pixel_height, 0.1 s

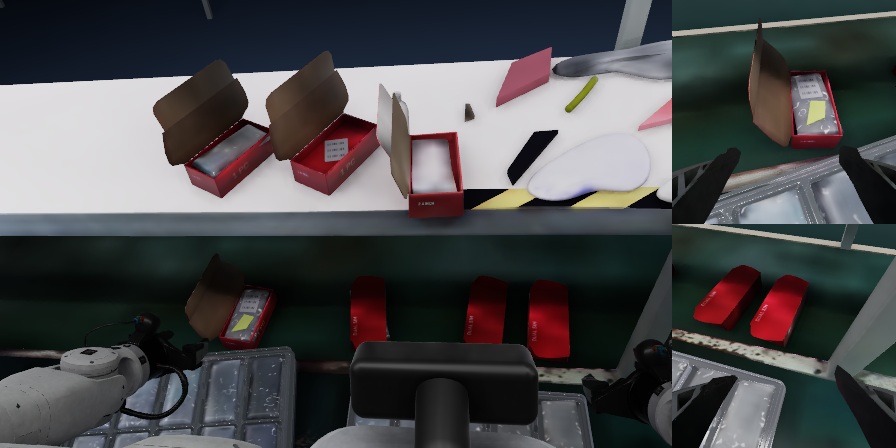R 318 833 440, -9 71 70, 99 0 13, 82. L -397 876 587, 22 67 71, 96 0 -29, 81. Camera 1006, -9 71 69, 99 13 0

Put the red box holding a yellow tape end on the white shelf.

R614373173500500500501 L185339130500500500501
